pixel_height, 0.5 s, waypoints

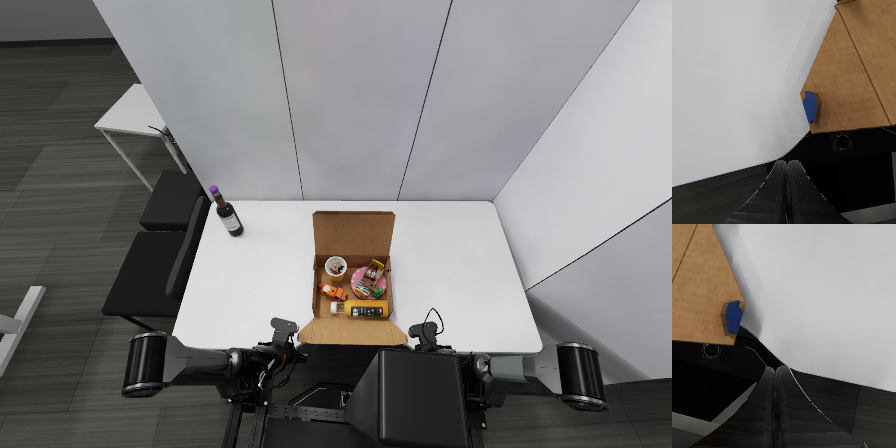R 239 974 176, -7 94 34, 98 0 20, 0. L -156 970 180, 11 94 32, 96 -2 -26, 0. Camera 1022, -1 84 55, 100 1 0

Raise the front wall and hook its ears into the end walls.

R405350032500500499500 L298348032500500503500
